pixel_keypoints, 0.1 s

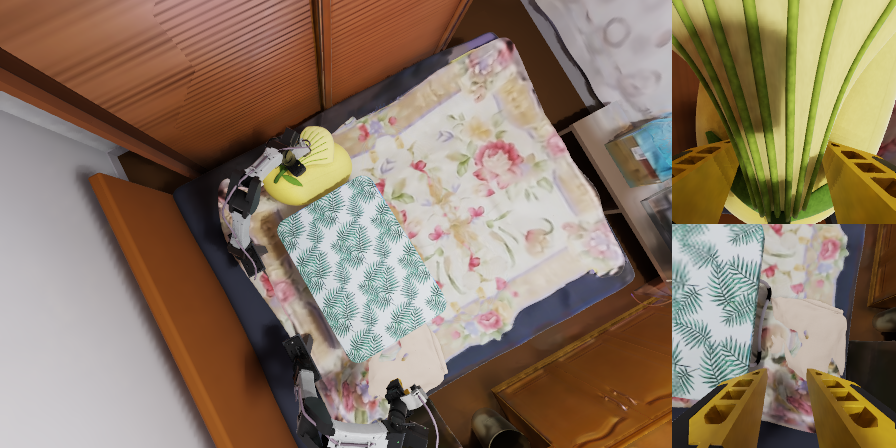R 248 609 1069, 35 -22 91, 61 79 -5, 37. L -186 -275 1308, 15 1 99, 64 76 -11, 74. Camera 1542, 0 -7 -100

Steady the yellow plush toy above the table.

R561782500560731500572754500 L450396474464410478456396474
